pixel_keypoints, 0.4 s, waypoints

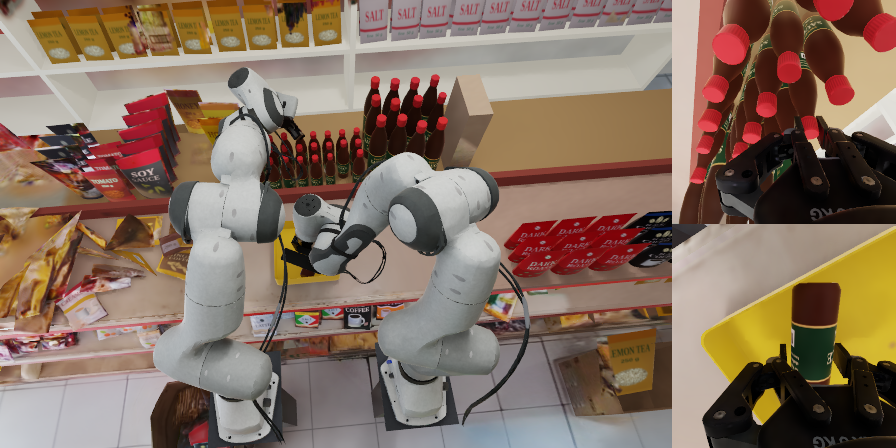R -69 111 1312, 0 47 88, -93 -33 18, 55. L -123 -303 1346, 38 22 90, -50 -76 40, 19. Camera 1234, -1 -47 -88

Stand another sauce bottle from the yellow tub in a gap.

R477527500490557500469545500 L447343504463364501465370507
